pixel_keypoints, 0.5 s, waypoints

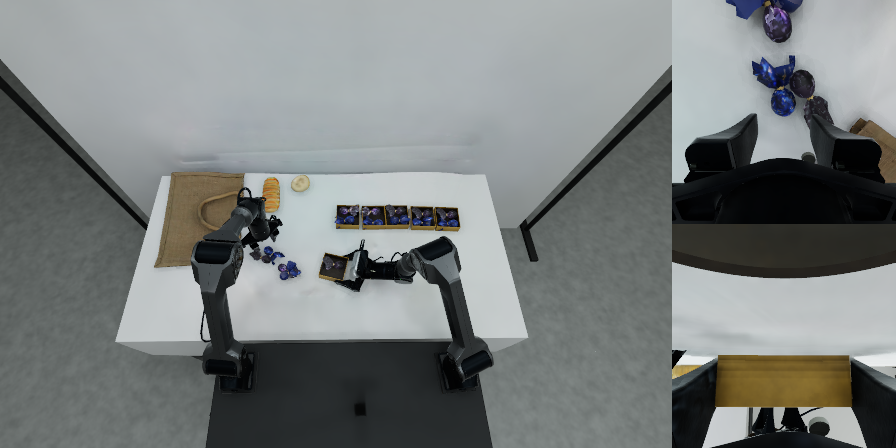R 21 157 1197, -84 5 54, -25 85 -46, 84. L -240 63 1184, -1 49 87, -81 51 -30, 50. Camera 1141, 0 -48 -88

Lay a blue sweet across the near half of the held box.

R537570500510550498502587502 L423502502419537501439518503
